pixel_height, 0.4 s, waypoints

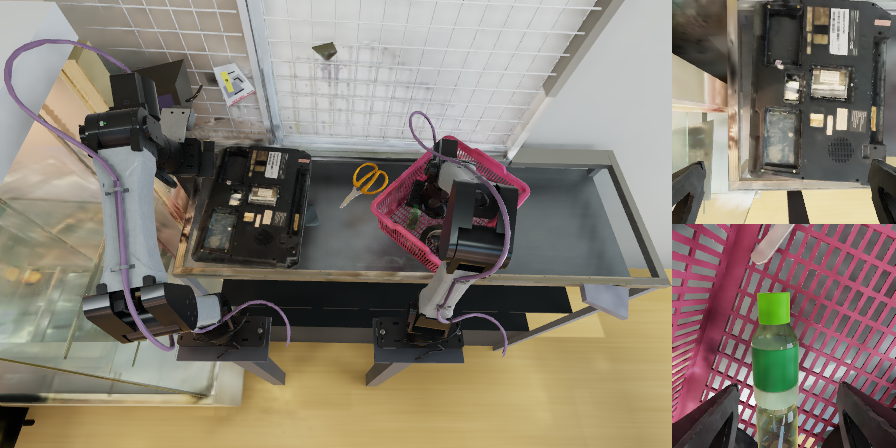R 250 852 505, -3 98 22, 94 10 -33, 52. L -286 595 449, 2 89 46, 100 -1 -2, 90. Camera 896, 2 88 47, 100 -2 0

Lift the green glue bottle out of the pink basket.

R418212026498499505501 L189164301
